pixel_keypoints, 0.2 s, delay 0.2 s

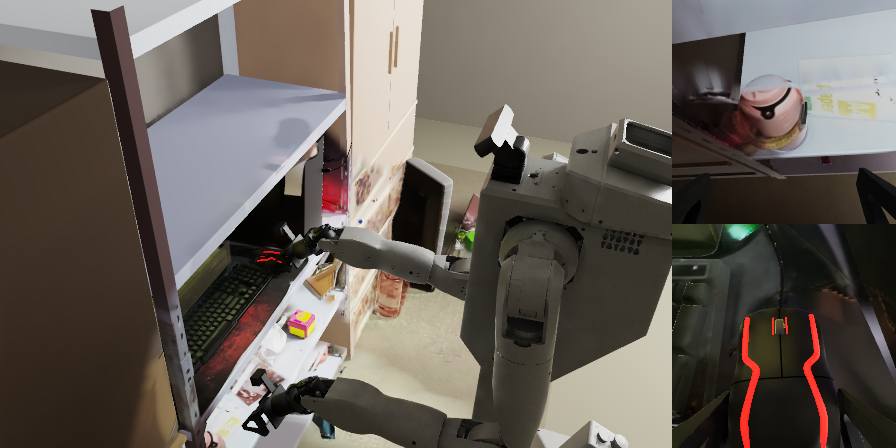R -178 113 2095, -72 35 60, 39 -52 76, 65. L -210 492 1717, -75 40 53, 38 -38 84, 89. Base. Camera 1304, 0 -83 -56

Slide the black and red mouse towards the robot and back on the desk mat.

R466532503435561505446542501 B500500500
